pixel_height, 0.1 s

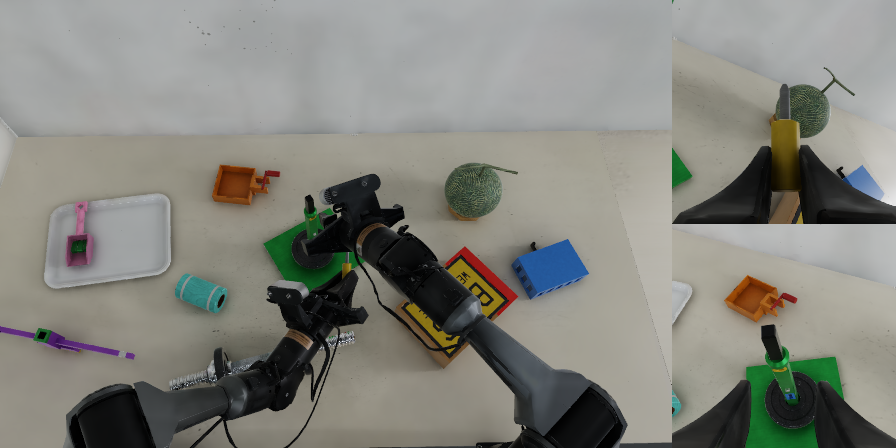R 1 755 375, -40 66 63, 89 12 43, 35. L 19 844 298, 52 21 83, 72 -63 -29, 14. Camera 1046, 0 90 43, 100 0 0

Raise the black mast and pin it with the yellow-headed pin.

R324210276508493492501 L349275207496492492486
